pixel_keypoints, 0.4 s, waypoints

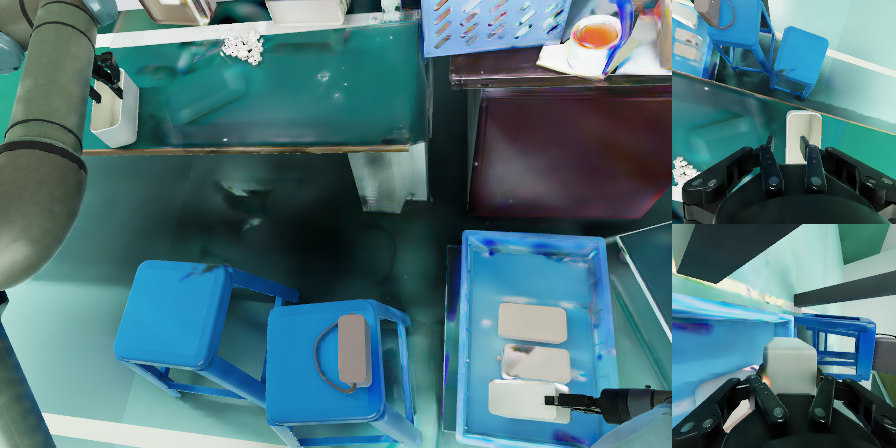R 524 428 1120, -66 21 72, -74 -35 -57, 74. L -486 -276 993, 19 39 90, -97 22 11, 45. Camera 1584, -20 -41 -89

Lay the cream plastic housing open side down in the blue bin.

R770771500722768490711764510 L231247502258311501283302502
